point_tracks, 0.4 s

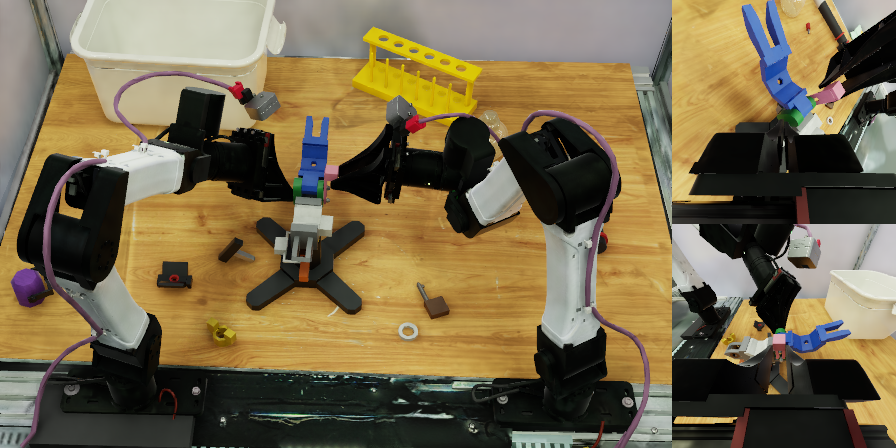R 7 -73 1405, -99 -12 0, 9 -77 63, 17. L -76 -53 1438, 77 2 64, 63 19 -76, 0. Camera 1199, 0 -64 -77
0: (420.1, 185.1, 1.405)
1: (339.8, 184.4, 1.393)
2: (342.1, 166.1, 1.416)
10: (220.8, 185.9, 1.361)
11: (290.6, 190.6, 1.431)
12: (283.0, 188.5, 1.446)

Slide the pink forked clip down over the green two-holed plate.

0: (420.3, 189.2, 1.411)
1: (341.0, 184.3, 1.404)
2: (342.1, 174.5, 1.416)
10: (221.8, 182.7, 1.358)
11: (292.3, 186.4, 1.426)
12: (284.8, 184.1, 1.441)
